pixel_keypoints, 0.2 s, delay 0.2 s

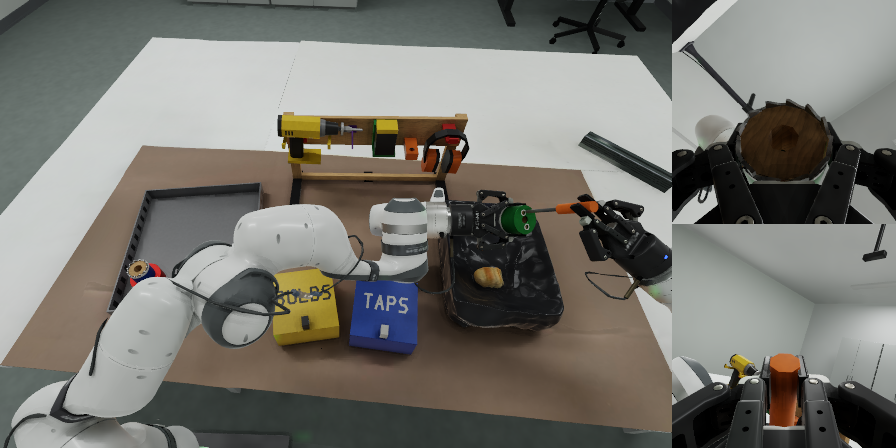R 455 -35 631, -74 -67 6, 67 -73 15, 21. L 429 -9 789, 99 0 -16, 0 -100 -1, 66. Camera 866, -1 -58 -81

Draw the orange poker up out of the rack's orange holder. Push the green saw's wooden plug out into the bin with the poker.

R804539479749479483754468478 L629494509682479511682508510
